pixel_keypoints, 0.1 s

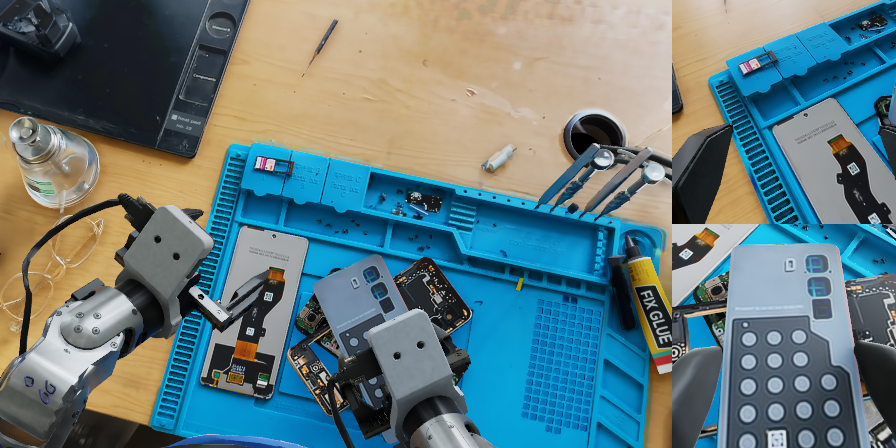R 43 110 680, -32 -46 83, 91 -40 13, 72. L -99 21 667, 55 -43 72, 75 64 -19, 81. Camera 721, 0 -29 -96

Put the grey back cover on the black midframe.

R600808506504697504584643501 L292637500434591499350480501
